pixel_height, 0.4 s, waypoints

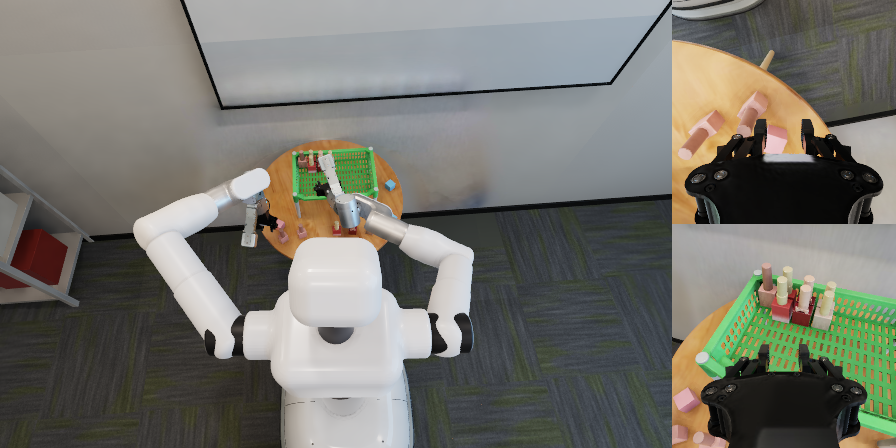R -61 1116 766, -29 55 78, 93 -1 36, 28. L -266 1214 649, 0 100 -1, -99 0 14, 28. Camera 1340, -2 88 48, 100 2 0

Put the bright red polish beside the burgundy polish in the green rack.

R331201197499501501501 L267228126500500500501
